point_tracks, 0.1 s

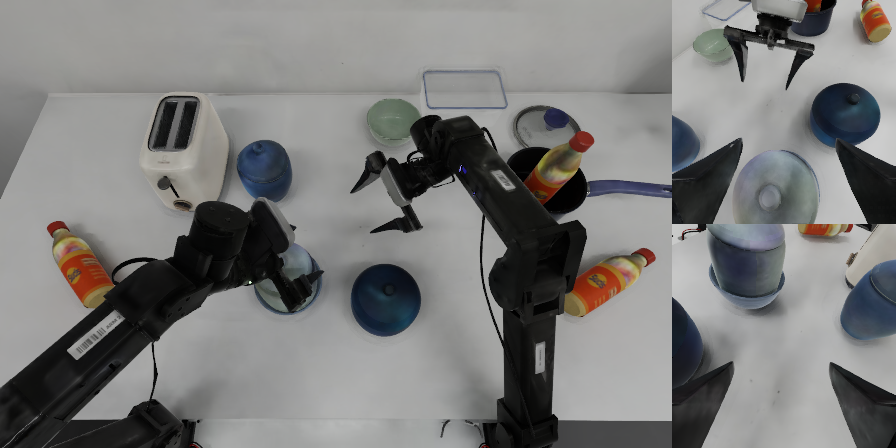R 60 -28 741, -75 47 46, -41 -88 23, 88. L -54 45 602, 63 -10 77, 53 78 -33, 88. Camera 758, -1 -44 -90
0: (416.8, 178.3, 0.686)
1: (377.6, 234.1, 0.729)
2: (354.3, 187.1, 0.754)
10: (242.1, 265.4, 0.509)
11: (320.1, 279.2, 0.584)
12: (286.6, 225.8, 0.619)

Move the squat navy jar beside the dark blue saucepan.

0: (424.3, 180.7, 0.675)
1: (387.0, 237.5, 0.725)
2: (360.9, 190.6, 0.745)
10: (248.8, 279.8, 0.504)
11: (328.7, 285.7, 0.578)
12: (290.5, 234.4, 0.614)
